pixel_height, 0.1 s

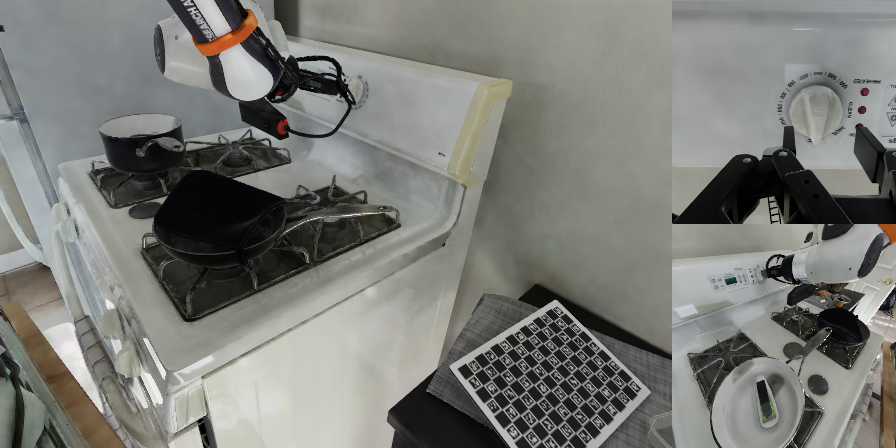R 5 182 829, 76 25 60, -63 1 78, 48. Camera 409, 2 53 85, 100 -4 0

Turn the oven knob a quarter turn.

R335087226499498503499
